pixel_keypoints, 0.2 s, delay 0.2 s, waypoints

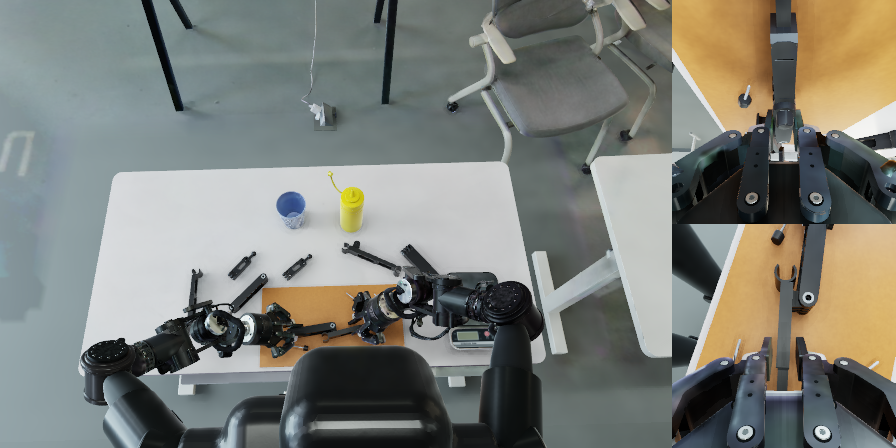R 49 263 1224, -47 46 75, -30 -88 36, 24. L -97 274 1229, 67 19 72, -17 -90 40, 20. Camera 1272, -1 -41 -91

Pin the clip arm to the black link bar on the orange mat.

R549625475535648495519628480 L426658500461653499463669503
